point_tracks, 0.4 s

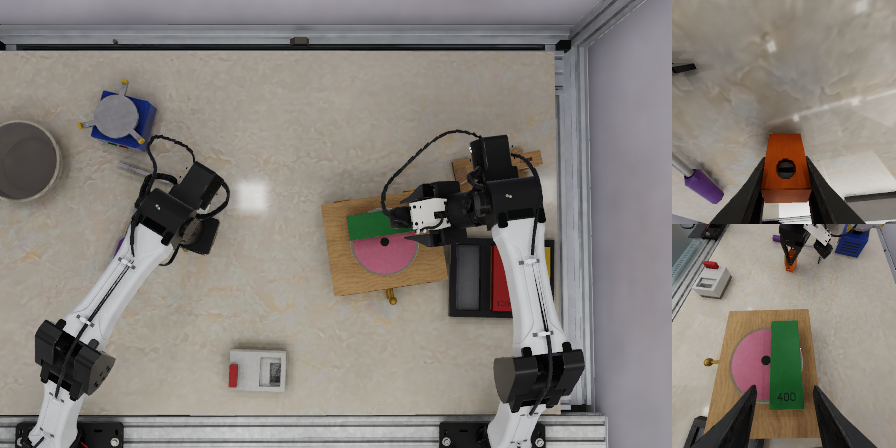R 125 -8 1078, -71 13 70, -14 -99 5, 57. L -264 21 1192, -4 14 99, 95 30 -1, 36. Camera 1230, 1 -5 -100
0: (469.5, 208.9, 0.994)
1: (412.7, 241.8, 1.076)
2: (406.3, 197.0, 1.080)
10: (182.9, 226.2, 1.073)
11: (209.8, 239.7, 1.191)
12: (181.4, 230.6, 1.192)

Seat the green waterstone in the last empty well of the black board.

0: (461.2, 209.5, 1.005)
1: (406.2, 242.3, 1.088)
2: (399.4, 197.4, 1.091)
10: (175.7, 226.3, 1.041)
11: (197.7, 237.5, 1.159)
12: (187.7, 233.7, 1.160)
